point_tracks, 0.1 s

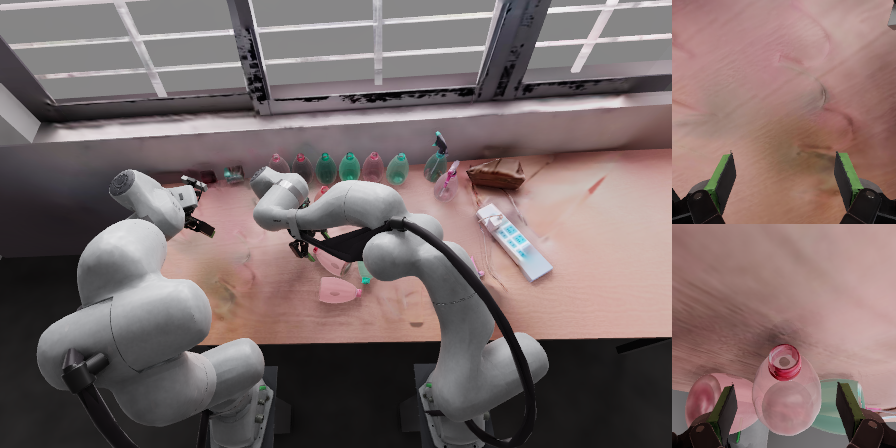R -51 89 1287, 52 68 51, 57 -72 39, 88. L -414 17 1163, 19 31 93, 91 31 -29, 87. Camera 1219, -2 -49 -87
0: (301.0, 226.1, 1.226)
1: (311.5, 262.4, 1.267)
2: (330.2, 238.6, 1.308)
10: (178.5, 216.5, 1.052)
11: (215.2, 235.2, 1.148)
12: (186.9, 224.1, 1.179)

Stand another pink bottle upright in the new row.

0: (306.8, 232.9, 1.240)
1: (317.1, 268.6, 1.281)
2: (335.4, 244.8, 1.322)
